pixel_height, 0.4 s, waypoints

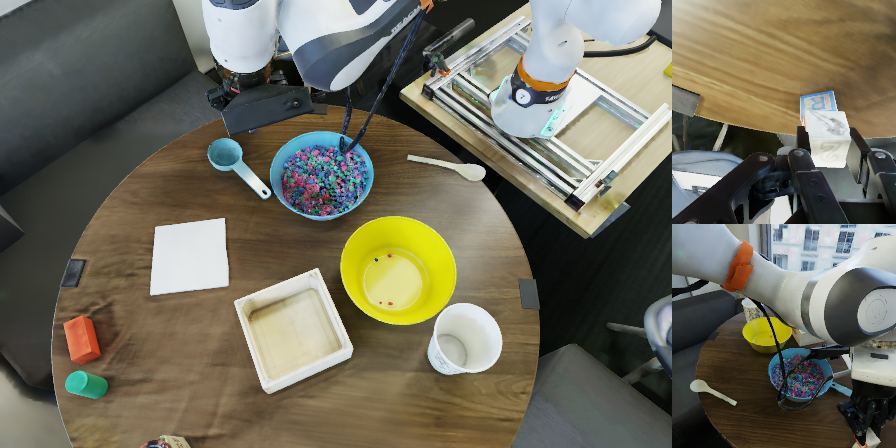R -152 620 566, -13 94 31, -93 0 -38, 30. Camera 677, 1 89 46, 100 -1 0

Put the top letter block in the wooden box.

R248105074500495500470
